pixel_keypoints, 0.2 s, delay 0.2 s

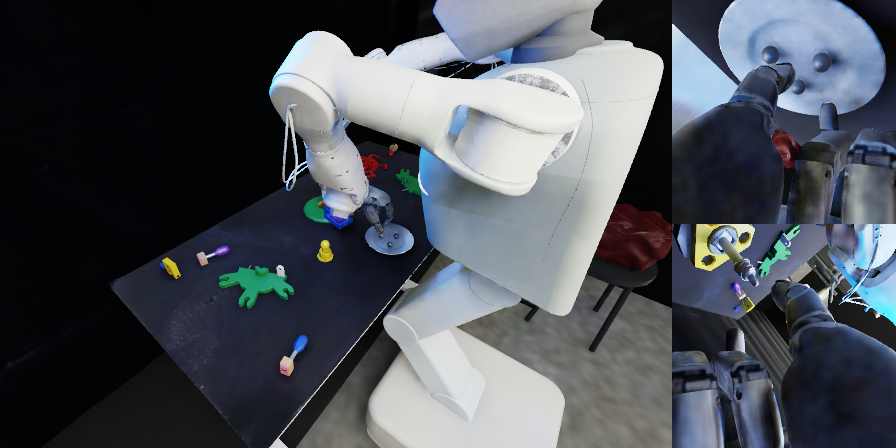R -3 -300 952, -15 99 5, 94 16 -31, 42, tips -51 -68 202, -48 -121 203, -26 -75 100, -5 -78 93, 13 -85 83. L 138 11 922, 24 82 52, 36 -57 73, 36, tips -45 74 197, -45 119 198, -25 77 99, -4 79 94, 15 84 84. Camera 622, 0 -79 -62

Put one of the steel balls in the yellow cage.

R505295500489353502510355499t500500500i500501500m500500500l500500500 L538456505548500501544515509
